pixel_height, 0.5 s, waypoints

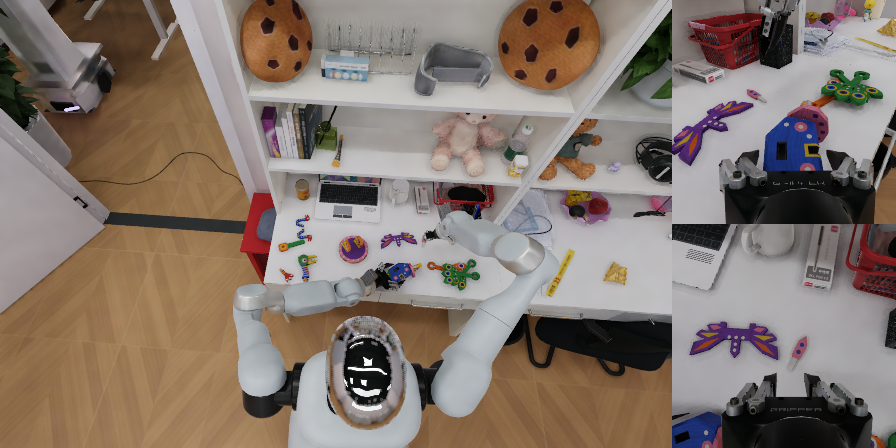R 374 1323 685, -7 94 33, 98 0 19, 32. L 250 1401 565, 74 49 46, 53 0 -85, 81. Camera 1442, -1 87 49, 100 1 0

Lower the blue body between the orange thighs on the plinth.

R429238119500500500501 L400272038500499499460
